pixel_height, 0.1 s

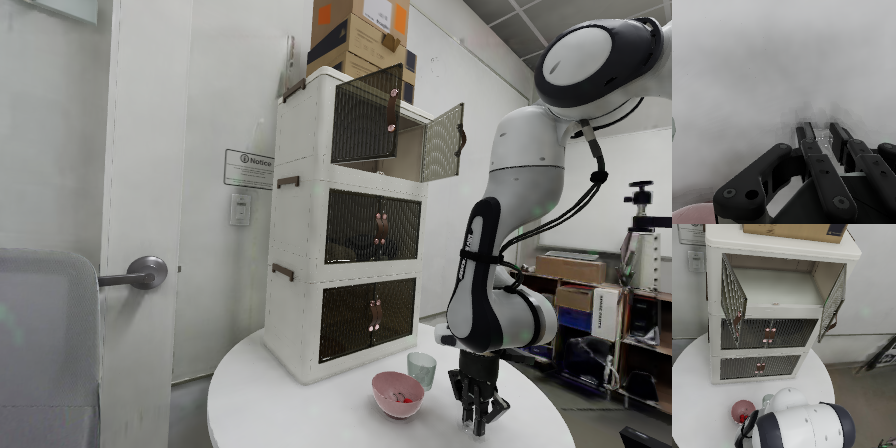R 324 423 567, 0 100 1, 41 0 -91, 21. Camera 442, 0 2 100, 100 -7 0

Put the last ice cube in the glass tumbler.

R477409055499499499479
